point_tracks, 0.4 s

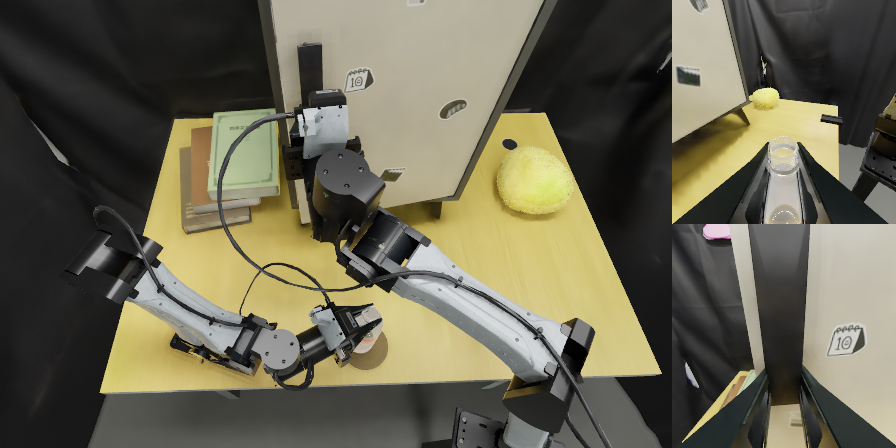R -33 -159 551, -18 -89 43, 98 -15 10, 29. L 61 163 684, 88 -39 28, 48 77 -42, 27. Camera 867, 1 -52 -86
0: (326.5, 183.4, 0.499)
1: (295.6, 115.0, 0.548)
2: (329.6, 111.0, 0.553)
10: (309.9, 347.4, 0.650)
11: (377.2, 327.0, 0.674)
12: (363.6, 303.8, 0.694)

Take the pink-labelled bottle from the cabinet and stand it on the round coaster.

0: (309.1, 158.1, 0.522)
1: (295.3, 91.7, 0.572)
2: (315.3, 90.9, 0.573)
10: (310.5, 349.5, 0.659)
11: (377.8, 330.5, 0.676)
12: (366.2, 309.0, 0.696)
